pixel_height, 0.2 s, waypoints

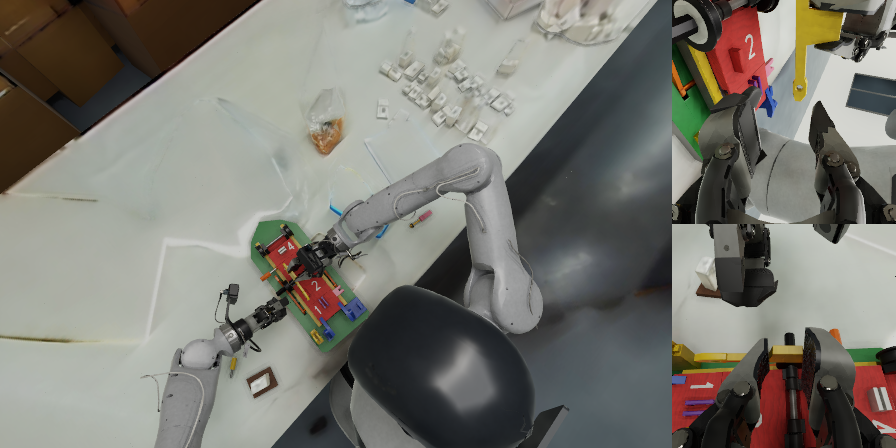R -117 997 160, -77 31 -56, -59 0 81, 24. L -147 1005 84, 73 40 56, 33 -92 23, 33. Camera 1186, 0 95 30, 100 0 0

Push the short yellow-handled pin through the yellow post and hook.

R299300180507496490494 L272313159485518521501
